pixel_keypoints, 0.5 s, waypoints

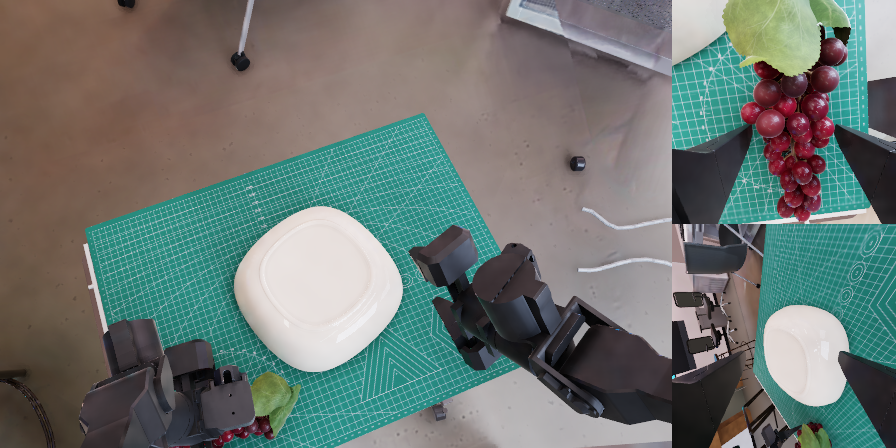R 116 69 690, -48 -29 83, 41 76 50, 84. L -157 263 732, 21 35 91, 24 88 -40, 76. Camera 813, 0 -40 -92

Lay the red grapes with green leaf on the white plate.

R664635490581525492609619494 L343791514391851511378740513
